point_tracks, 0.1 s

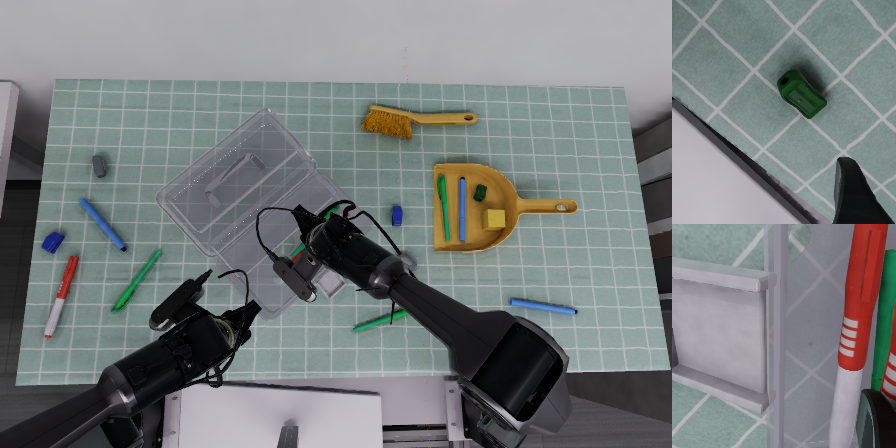R -30 29 810, -13 0 99, -66 -75 -9, 15. L -176 183 733, -7 21 97, 72 -66 20, 23. Camera 868, 6 -21 -98
0: (327.0, 242.6, 0.691)
1: (325.9, 247.2, 0.812)
2: (313.1, 233.0, 0.809)
10: (214.3, 339.1, 0.616)
11: (238.4, 326.8, 0.737)
12: (218.1, 345.7, 0.728)

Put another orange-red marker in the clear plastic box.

0: (329.0, 241.6, 0.704)
1: (324.2, 242.7, 0.824)
2: (317.0, 234.5, 0.822)
10: (214.4, 339.0, 0.616)
11: (238.5, 326.7, 0.737)
12: (218.2, 345.5, 0.728)
